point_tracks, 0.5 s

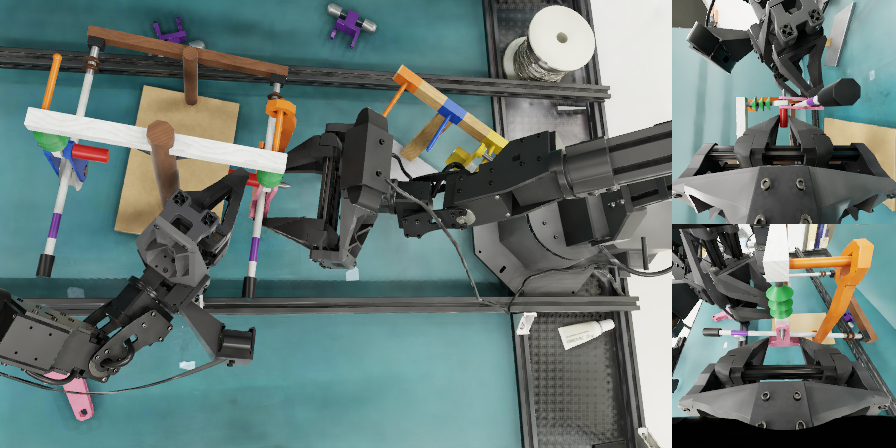R -71 -32 652, -96 -3 27, 11 -96 26, 53. L -100 -39 602, 56 -73 40, -23 32 92, 12. Camera 758, 22 -22 -95
0: (378.4, 196.7, 0.619)
1: (266.6, 226.4, 0.642)
2: (275.6, 163.5, 0.662)
10: (156.4, 276.0, 0.554)
11: (235.6, 191.4, 0.616)
12: (238.1, 179.4, 0.587)

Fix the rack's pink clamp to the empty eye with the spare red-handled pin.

0: (378.0, 196.6, 0.619)
1: (265.1, 233.1, 0.640)
2: (276.0, 157.1, 0.663)
10: (158.6, 276.8, 0.556)
11: (237.8, 195.3, 0.624)
12: (241.3, 178.2, 0.582)
